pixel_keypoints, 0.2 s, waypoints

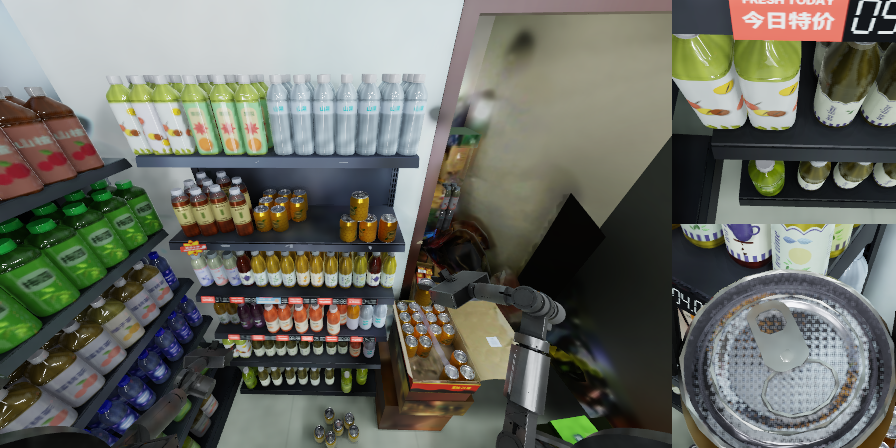R 326 208 807, -40 11 91, 87 -28 41, 58. L -533 582 1083, 0 16 99, 100 -1 0, 96. Base. Camera 539, -1 -83 -56

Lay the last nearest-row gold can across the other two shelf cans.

R620579464586575482593570460 L375698500 B500500500
